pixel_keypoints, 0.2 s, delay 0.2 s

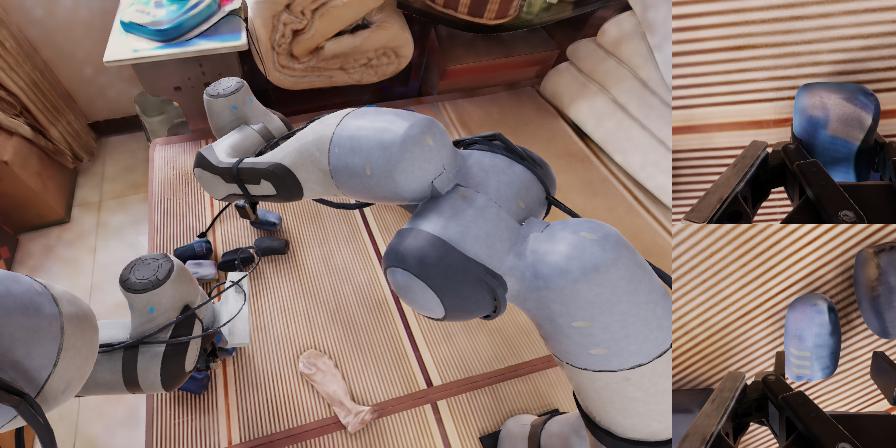R -185 -39 890, 1 56 83, -30 80 -53, 67. L -251 259 760, 0 57 82, 18 81 -56, 48. Camera 794, 0 -56 -83

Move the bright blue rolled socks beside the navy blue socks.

R416427501433456503416498498 L366650510383688524383668495
